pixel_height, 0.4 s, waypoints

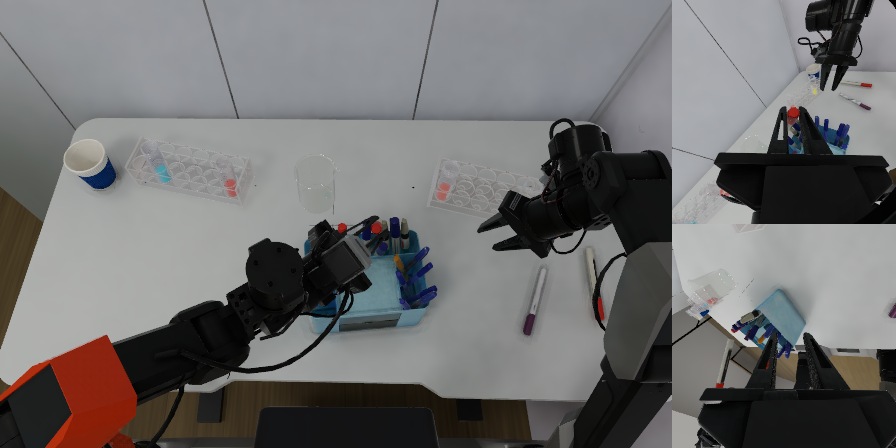R 235 687 323, -50 86 12, 68 48 -56, 31. L 46 577 285, 74 9 67, 60 37 -71, 15. Camera 853, -1 89 45, 100 1 0

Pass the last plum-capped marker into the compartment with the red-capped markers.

R514257131506495473501 L342229275481497505485
